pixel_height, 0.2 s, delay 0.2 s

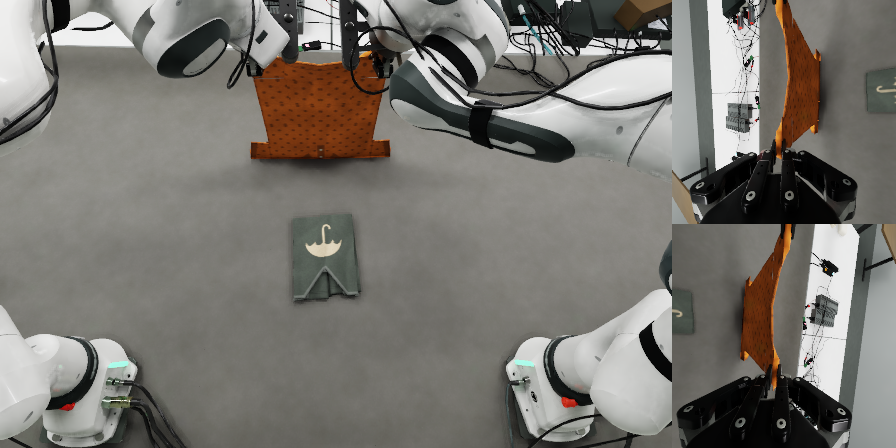R 95 617 636, -11 85 52, -9 -53 84, 11. L -134 619 630, 4 88 48, 6 47 -88, 12. Camera 1023, 3 92 39, 100 -3 0

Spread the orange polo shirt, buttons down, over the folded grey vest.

R374090370482503502489 L262094367486501498489
